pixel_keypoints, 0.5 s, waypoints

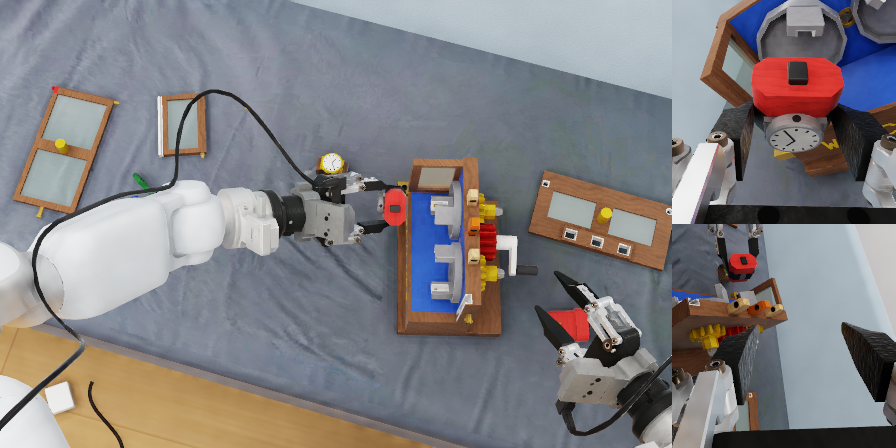R 246 81 1139, -50 -65 57, 27 -75 -61, 55. L 76 -27 1344, 89 -10 45, -2 97 25, 47. Camera 1417, 0 -32 -95

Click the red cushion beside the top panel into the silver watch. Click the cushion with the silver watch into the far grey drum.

R850741462770672479796593486 L499487511575508510576448514
